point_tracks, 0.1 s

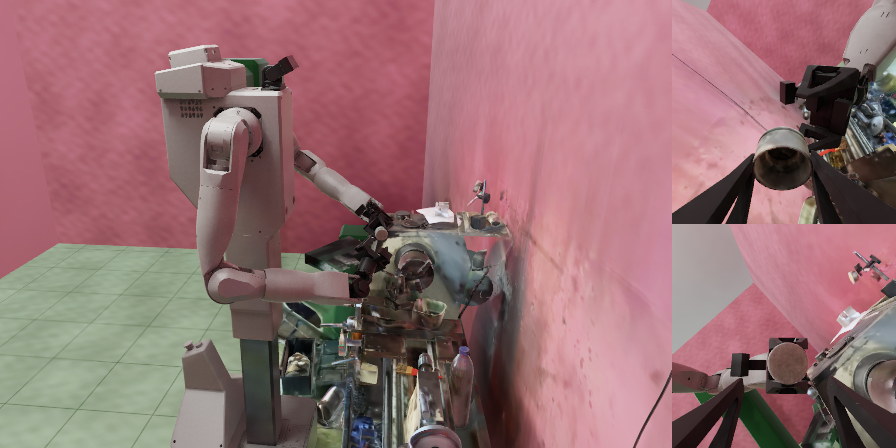R 148 68 1799, 38 -72 59, 76 61 25, 71. L 165 32 1852, 3 35 -94, -66 71 24, 45. Base. Head 5 60. Camera 1024, 0 -94 -34
0: (366.0, 269.2, 1.729)
1: (368.2, 235.6, 1.788)
2: (387.0, 250.8, 1.810)
10: (377.5, 221.4, 1.965)
11: (375.0, 239.1, 1.860)
12: (387.2, 226.4, 1.844)
base: (0.000, 0.000, 0.000)
head: (0.089, 1.049)

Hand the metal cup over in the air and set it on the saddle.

0: (366.5, 269.2, 1.732)
1: (369.0, 235.8, 1.792)
2: (387.7, 251.5, 1.815)
10: (377.5, 221.4, 1.965)
11: (379.2, 234.7, 1.855)
12: (382.9, 230.8, 1.850)
head: (0.089, 1.051)
